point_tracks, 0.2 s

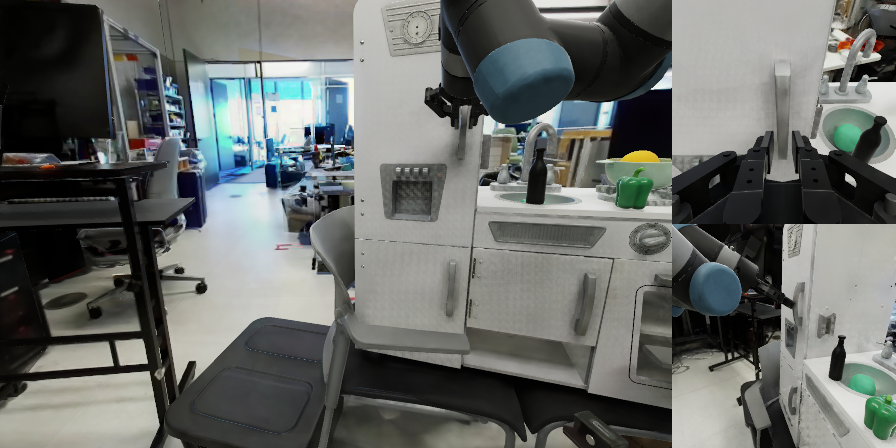R 230 -188 586, 31 28 91, 94 6 -33, 18. Camera 133, -2 -97 -25
0: (468.4, 72.3, 0.476)
1: (453.0, 119.7, 0.592)
2: (475.6, 118.6, 0.579)

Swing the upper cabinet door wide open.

0: (467.9, 78.0, 0.492)
1: (453.1, 123.2, 0.607)
2: (475.1, 122.3, 0.595)
